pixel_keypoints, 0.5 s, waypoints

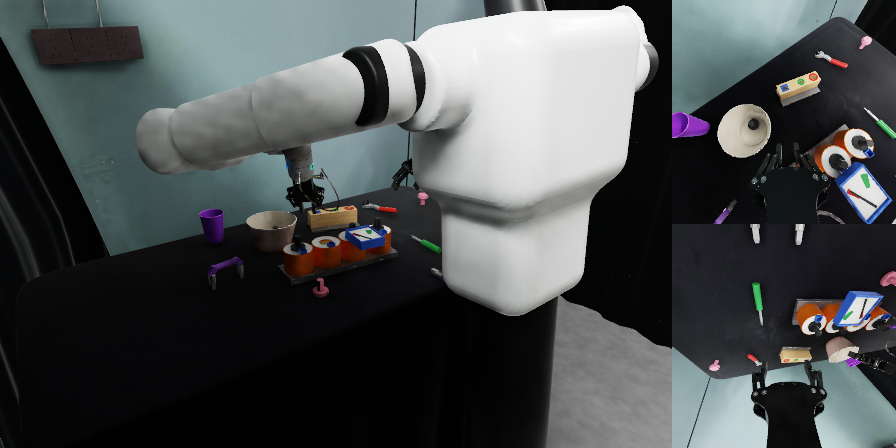R 180 -99 1161, -36 70 62, -81 9 -58, 71. L -69 -40 1131, 5 54 84, 100 2 -7, 24. Camera 525, -1 -92 -39

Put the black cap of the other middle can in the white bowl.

R594385500584441502556443498 L526429448529481453507484440
